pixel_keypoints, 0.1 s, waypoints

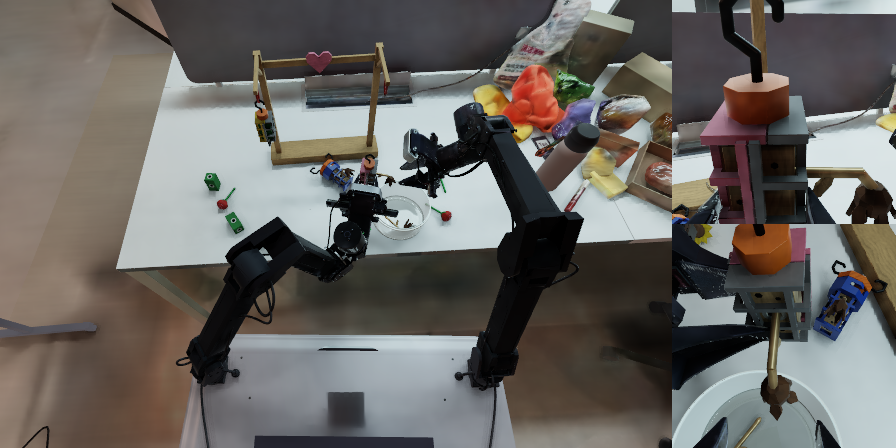R 166 -117 844, -72 23 66, 16 -86 48, 41. L 76 -107 863, 19 -93 32, 98 16 -11, 38. Camera 865, -1 -48 -87

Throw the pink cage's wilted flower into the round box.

R614402499567445497569412501 L522502501534436503526434499
